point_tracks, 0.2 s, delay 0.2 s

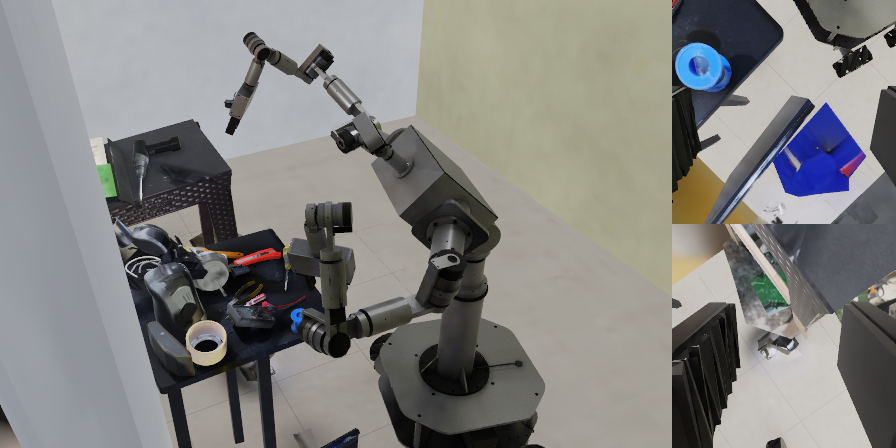R -355 -332 2298, -41 72 56, 14 -56 82, 41. L -19 152 1619, 11 57 81, 95 17 -25, 72. Base. Camera 1246, 0 -83 -56
0: (244.0, 98.3, 2.231)
1: (229.9, 131.2, 2.273)
2: (234.6, 123.3, 2.323)
10: (321.9, 260.7, 1.521)
11: (346.2, 290.8, 1.607)
12: (310.0, 283.4, 1.630)
base: (0.000, 0.000, 0.000)

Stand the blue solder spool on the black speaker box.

0: (244.0, 98.3, 2.231)
1: (230.0, 131.2, 2.273)
2: (234.7, 123.5, 2.323)
10: (322.0, 260.7, 1.521)
11: (346.3, 290.8, 1.607)
12: (310.0, 283.3, 1.630)
base: (0.020, 0.004, -0.012)
